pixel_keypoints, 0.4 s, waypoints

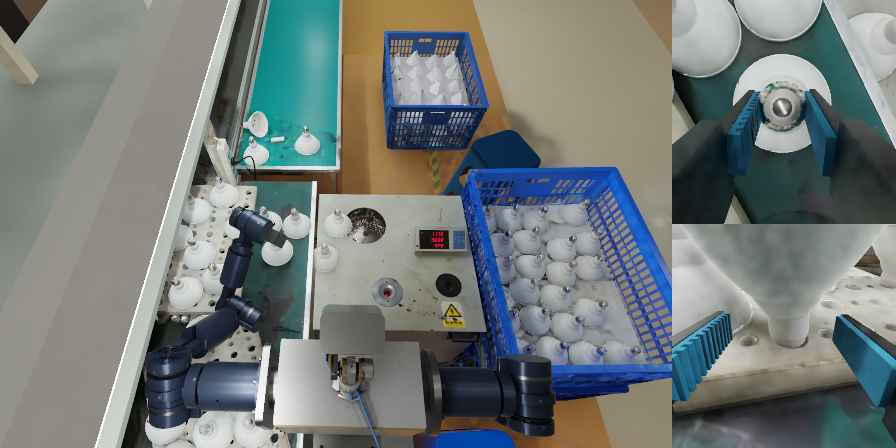R -188 506 1187, -97 22 8, -15 -84 52, 60. L -227 52 1386, 17 23 96, 88 40 -25, 26. Camera 1407, 0 -52 -85

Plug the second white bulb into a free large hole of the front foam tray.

R500703505461726502462693505 L433500457448508464444503459
